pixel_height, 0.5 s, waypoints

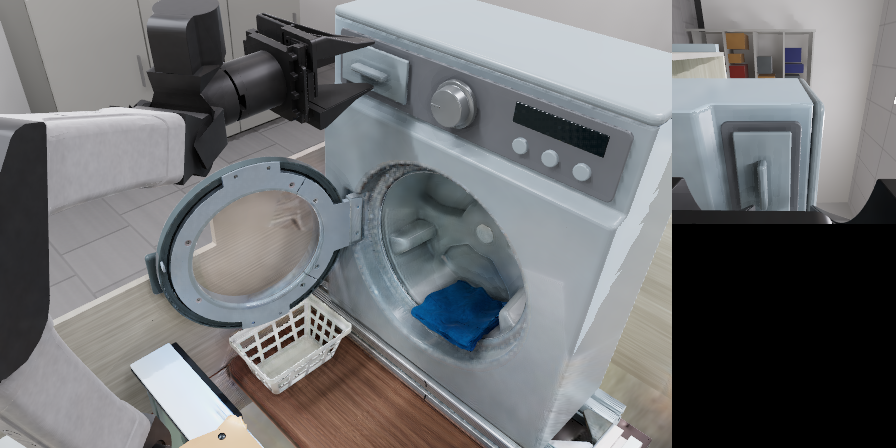R 28 245 607, 75 -2 66, -2 -100 -2, 47. Camera 688, 0 60 80, 100 0 0

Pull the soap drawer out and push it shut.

R362068433495499502497
